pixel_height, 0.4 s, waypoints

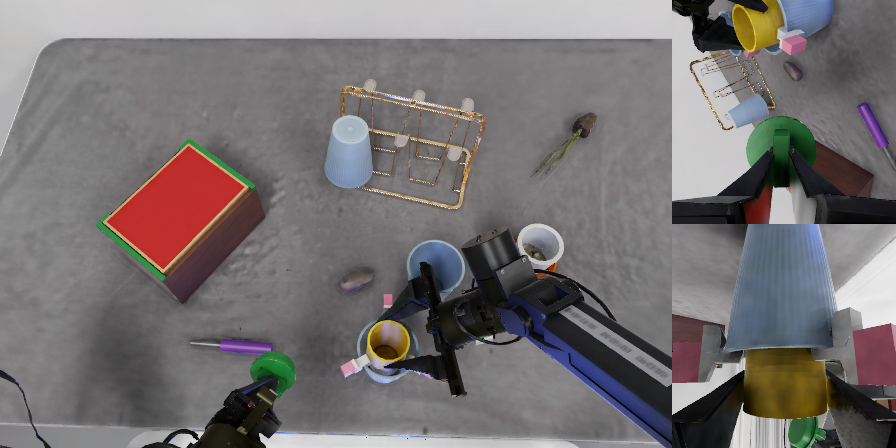R 51 732 183, -83 54 -14, 16 -1 -99, 55. L -96 649 113, 33 58 75, -52 77 -37, 11. Camera 864, -2 90 44, 100 3 0

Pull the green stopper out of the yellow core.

R388343132500500500511 L268387215500500500489
